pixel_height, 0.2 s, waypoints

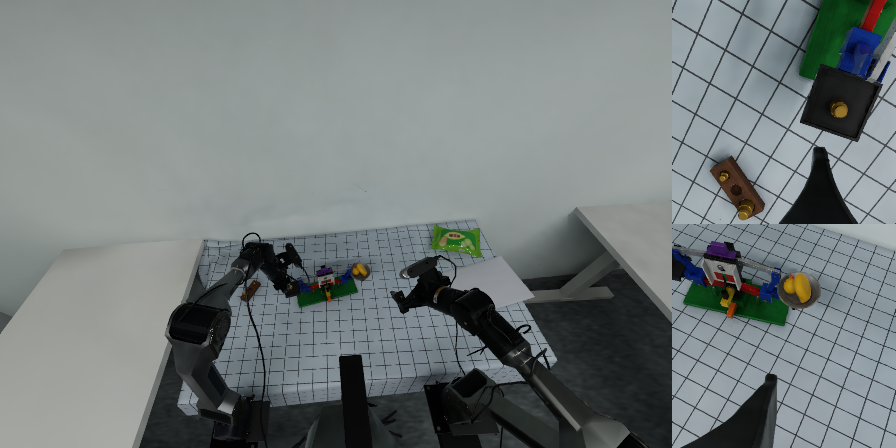R 178 659 351, -30 73 61, 89 -1 46, 91. L -204 814 465, 11 98 15, 51 7 -86, 47. Camera 984, -2 75 66, 100 3 0

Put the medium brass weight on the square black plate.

R410287325500500500501 L279278206517498497529
